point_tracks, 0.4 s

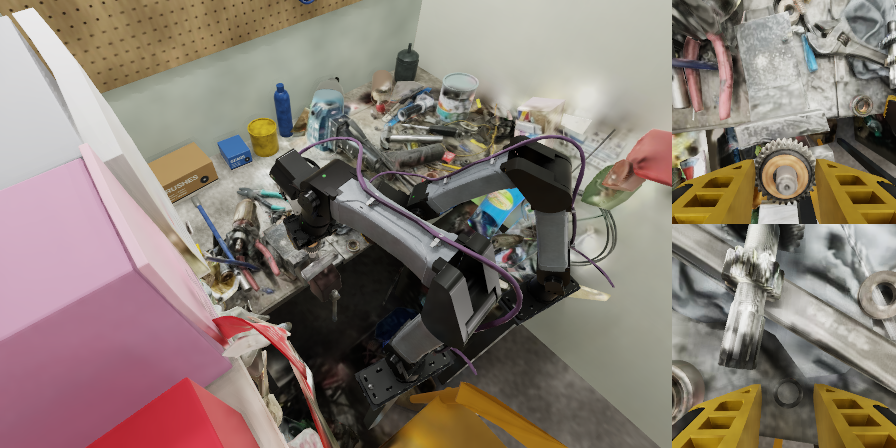R 102 19 999, -36 23 90, 70 -57 43, 29. L -59 23 754, -18 32 93, 85 -43 32, 34. Camera 827, 0 -58 -81
0: (393.0, 220.5, 0.890)
1: (365.9, 235.7, 0.988)
2: (377.3, 225.8, 1.009)
10: (316.0, 215.7, 0.642)
11: (319.5, 229.4, 0.762)
12: (297.7, 240.4, 0.745)

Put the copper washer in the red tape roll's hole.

0: (392.6, 221.4, 0.895)
1: (366.1, 236.5, 0.994)
2: (377.2, 226.8, 1.014)
10: (316.0, 218.8, 0.646)
11: (320.0, 232.5, 0.766)
12: (298.8, 243.4, 0.749)
